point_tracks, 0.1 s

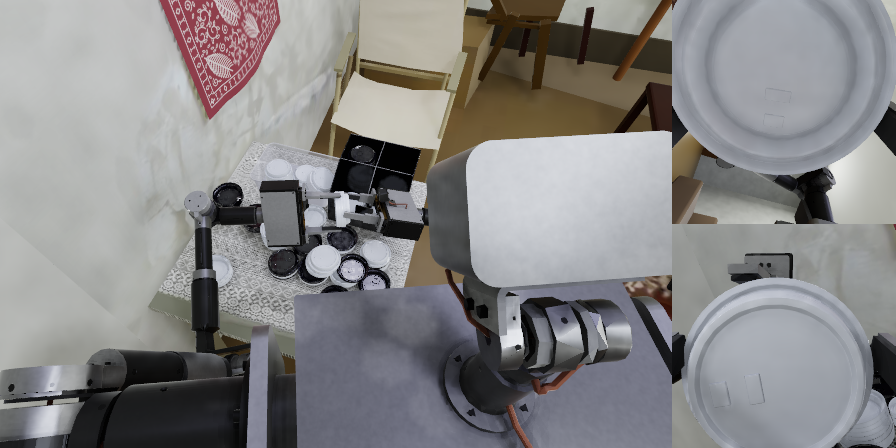R 27 -43 947, -98 -14 -17, -7 -55 83, 79. L -2 -26 938, 100 -3 0, -3 -83 -55, 82. Camera 965, 0 -57 -82
0: (397.1, 212.6, 0.967)
1: (349.8, 216.6, 0.905)
2: (345.7, 194.6, 0.988)
10: (282.8, 214.5, 0.938)
11: (334.7, 193.3, 0.910)
12: (335.9, 231.1, 0.966)

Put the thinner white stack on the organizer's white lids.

0: (397.2, 212.7, 0.967)
1: (349.7, 216.0, 0.908)
2: (345.9, 195.3, 0.986)
10: (278.6, 215.7, 0.936)
11: (330.4, 194.4, 0.907)
12: (332.0, 232.3, 0.964)
